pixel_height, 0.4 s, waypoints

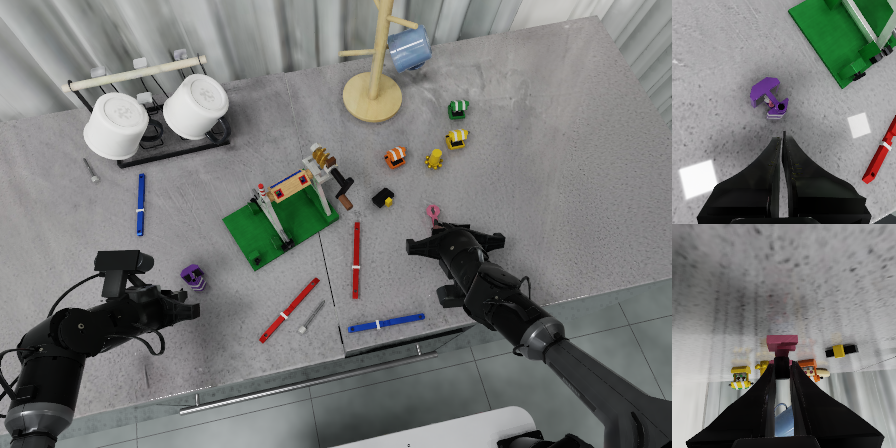R 181 712 299, -9 67 74, -100 -2 -10, 11. L -262 688 166, 25 87 43, 97 -25 -6, 0. Camera 759, -1 92 40, 100 1 0

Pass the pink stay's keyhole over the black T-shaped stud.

R420228080495522545489 L178299071
